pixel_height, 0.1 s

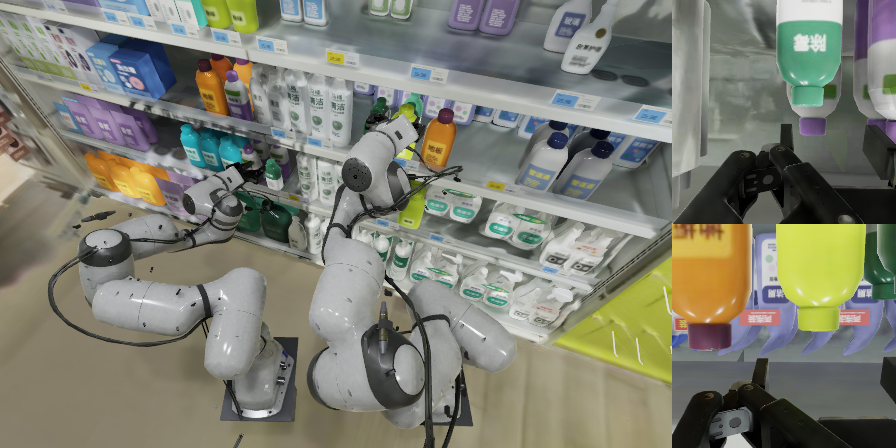R 172 610 817, 40 24 88, -91 1 41, 84. L -312 963 995, 44 34 83, -88 1 47, 58. Camera 1140, -1 80 60, 100 1 0

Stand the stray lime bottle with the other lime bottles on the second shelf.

R401119520497498502501 L257167177500500500501
